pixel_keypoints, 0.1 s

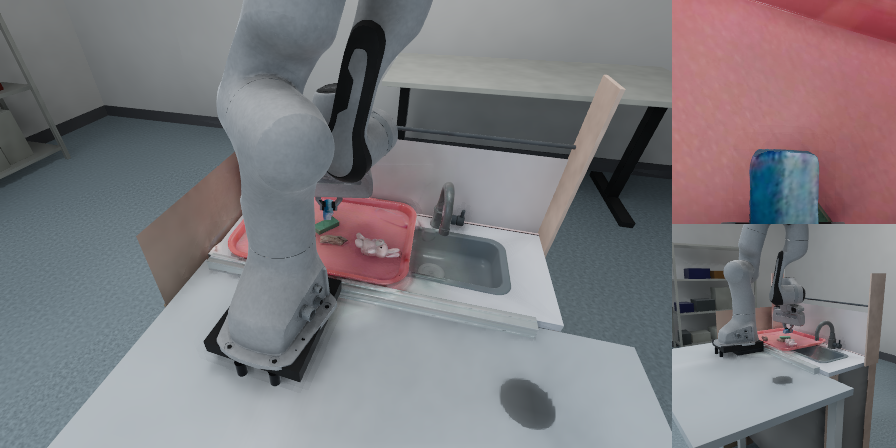R -18 -44 866, -5 77 64, 100 2 5, 14. Camera 541, 0 -80 -60

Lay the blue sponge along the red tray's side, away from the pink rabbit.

R473405490470472488481474484
